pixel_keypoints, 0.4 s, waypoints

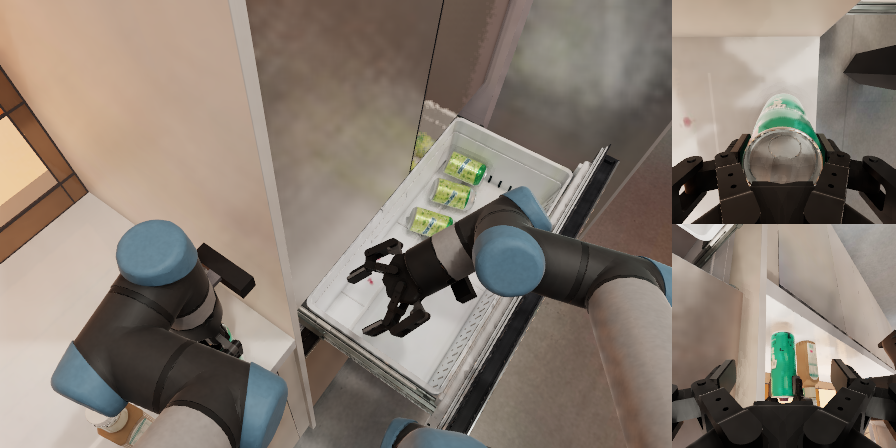R 39 127 786, -78 50 39, 24 80 -54, 85. L -190 185 767, 0 54 84, 81 49 -32, 56. Camera 1152, 0 -54 -84

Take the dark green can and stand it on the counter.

R621443643564466654581537661 L359633500389693506366665495
